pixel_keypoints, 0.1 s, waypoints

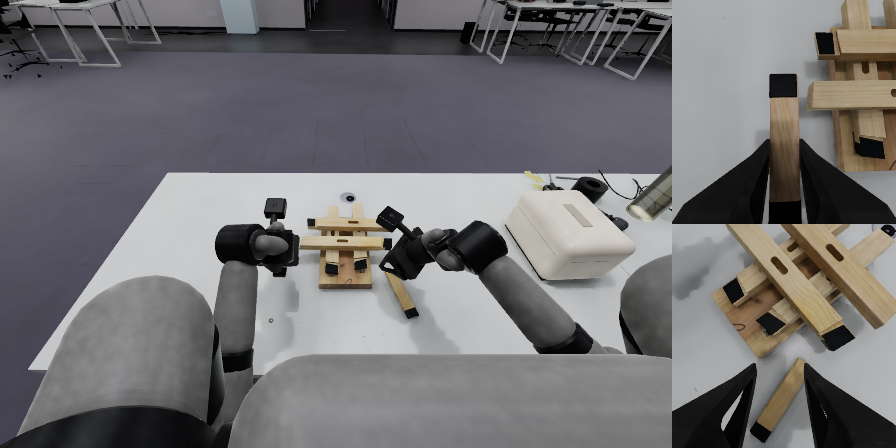R 124 84 633, -46 30 84, 62 -56 55, 47. L -127 67 647, 2 15 99, 100 2 -2, 27. Base. Camera 613, 0 -69 -72

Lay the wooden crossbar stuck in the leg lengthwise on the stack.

R602560471556582490572560479 L456518539472528532458526532 B500500500
